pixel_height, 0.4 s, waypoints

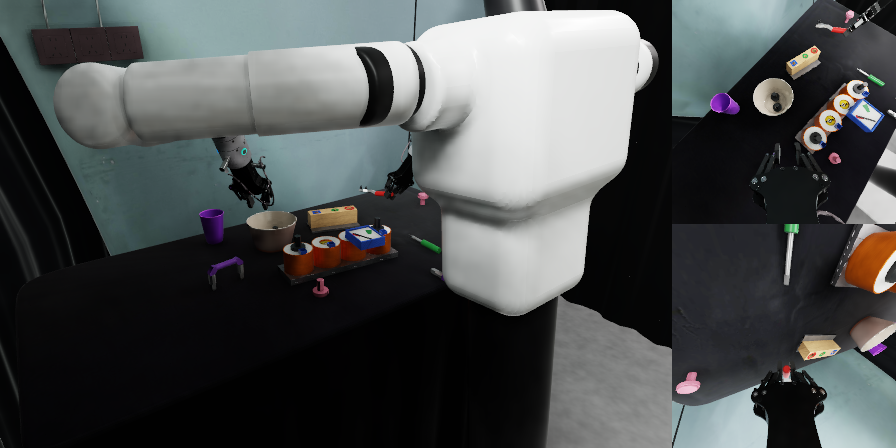R 152 439 1265, -49 85 16, -75 -33 -57, 14. L -177 346 958, 13 85 51, 96 1 -27, 30. Camera 525, 0 39 92, 100 1 0

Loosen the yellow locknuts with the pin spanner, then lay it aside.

R382187130459518525486 L266200185516545519502
